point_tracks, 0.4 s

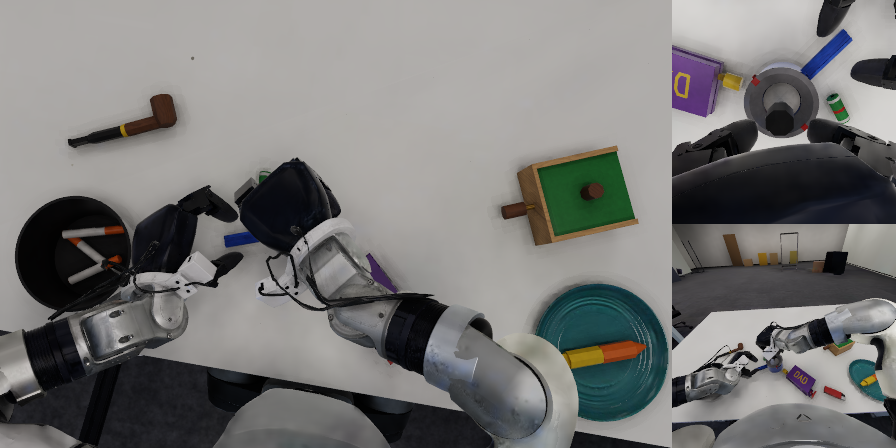R -53 -4 636, 1 12 99, -82 -57 8, 38, tips -20 57 120, -21 109 120, -53 46 56. L -131 15 692, 67 -1 74, -13 -99 10, 38, tips 9 61 124, 14 114 123, 51 52 62. Camera 751, 0 -10 -99
0: (278.3, 204.4, 0.517)
1: (310.2, 234.8, 0.634)
2: (269.7, 206.3, 0.639)
3: (-0.020, 0.057, 0.120)
4: (-0.021, 0.109, 0.120)
5: (-0.053, 0.046, 0.056)
10: (143.1, 239.0, 0.603)
11: (229.3, 213.4, 0.695)
12: (234.4, 258.7, 0.689)
13: (0.009, 0.061, 0.124)
14: (0.014, 0.114, 0.123)
15: (0.051, 0.052, 0.062)

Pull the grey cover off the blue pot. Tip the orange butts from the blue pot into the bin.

0: (278.5, 204.2, 0.517)
1: (312.9, 236.3, 0.634)
2: (267.8, 204.7, 0.639)
10: (142.6, 243.0, 0.611)
11: (226.4, 212.5, 0.704)
12: (233.7, 262.1, 0.697)
14: (0.014, 0.113, 0.123)
